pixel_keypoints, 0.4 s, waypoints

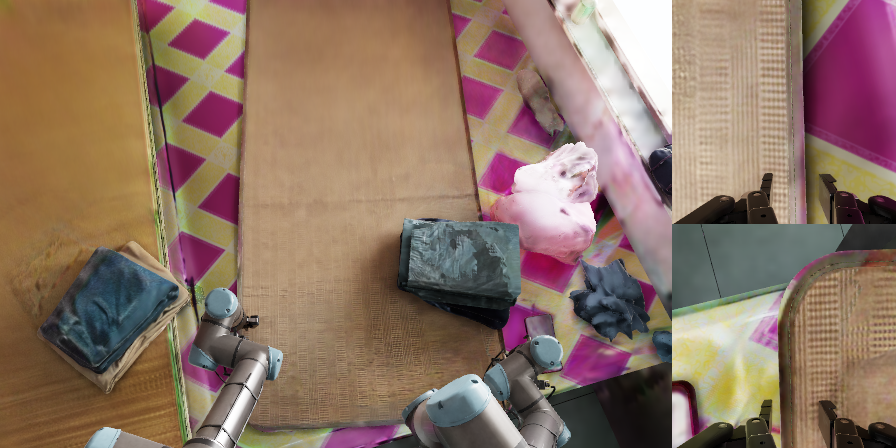R 498 414 1576, -2 36 93, -100 2 -3, 41. L -288 304 1600, -2 37 93, -100 2 -3, 41. Camera 1632, 3 -37 -93

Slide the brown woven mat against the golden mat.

R683704503681712503658713503 L398641502393654502417652502
